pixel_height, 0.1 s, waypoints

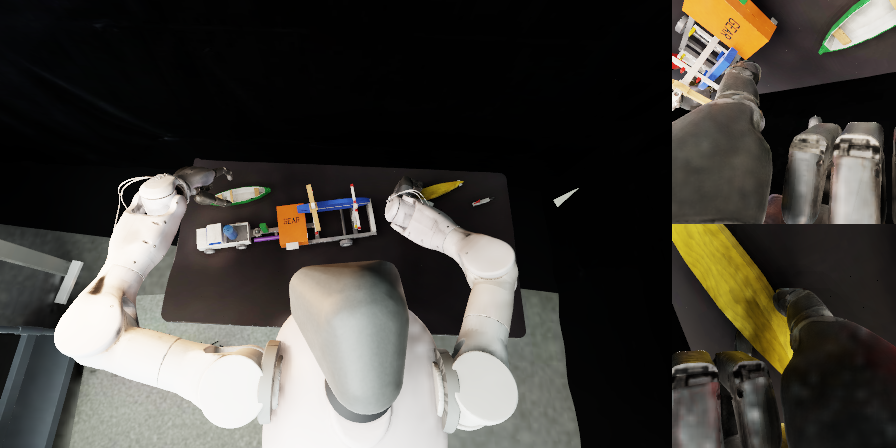R 295 1138 510, 72 66 20, 28 -1 -96, 35, tips -45 -76 194, -42 -123 199, -20 -80 98, 0 -81 92, 18 -88 81. L -326 938 438, 34 94 1, -8 2 100, 69, tips -51 60 193, -50 144 199, -16 79 100, 3 80 94, 21 85 83. Camera 1156, 0 94 34, 100 0 0

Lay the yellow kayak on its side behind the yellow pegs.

R417196026500500500490t500501500i500501500 L225192218500502500503t500501500i500499500m500500500
